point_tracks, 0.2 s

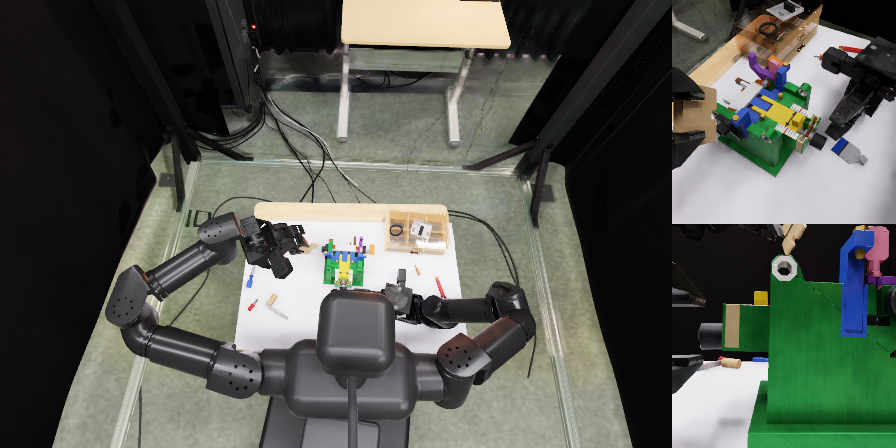R 67 245 1297, -97 -21 10, -1 45 89, 35. L -105 71 1181, 56 22 80, -72 61 34, 23. Camera 1337, 1 -46 -89
0: (389.6, 302.7, 1.286)
1: (355.9, 292.5, 1.273)
2: (355.0, 297.0, 1.322)
10: (276.5, 239.4, 1.085)
11: (297.9, 250.4, 1.189)
12: (307.4, 242.3, 1.174)

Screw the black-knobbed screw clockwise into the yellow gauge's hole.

0: (390.8, 302.7, 1.285)
1: (357.0, 292.4, 1.273)
2: (356.2, 297.0, 1.322)
10: (276.5, 239.4, 1.085)
11: (300.5, 248.2, 1.185)
12: (304.8, 244.5, 1.178)
